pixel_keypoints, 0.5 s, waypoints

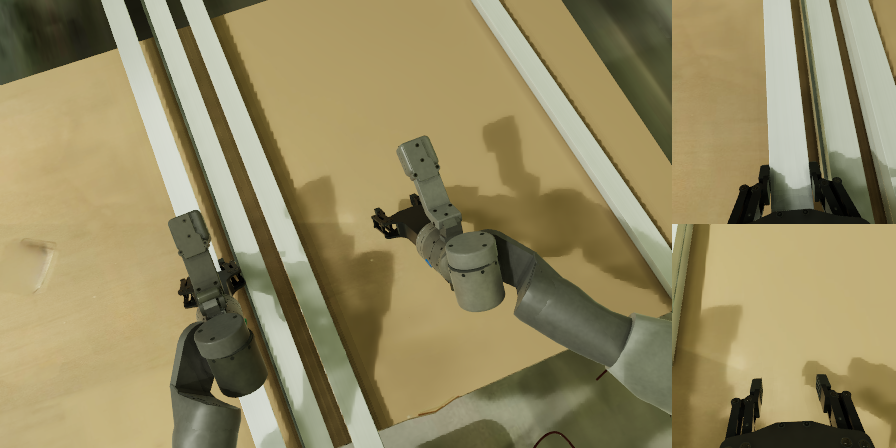R 93 -24 1032, -27 -31 91, 92 -36 16, 52. L -185 68 990, -26 -32 91, 93 -35 15, 36. Camera 1008, 0 -40 -92

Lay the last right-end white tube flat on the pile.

R639497509581472508626448508 L428602519421548514408554520
